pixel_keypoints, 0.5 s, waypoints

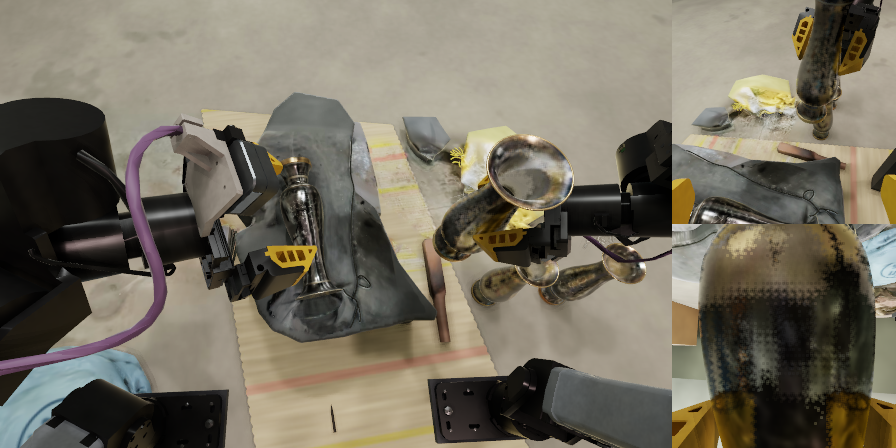R 191 -15 446, -84 0 54, -22 91 -35, 66. L -48 -15 347, 84 -18 51, 39 86 -33, 89. Camera 887, 2 -39 -92

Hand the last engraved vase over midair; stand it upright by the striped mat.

R860601514744527525731589541 L282546499440565524393434528
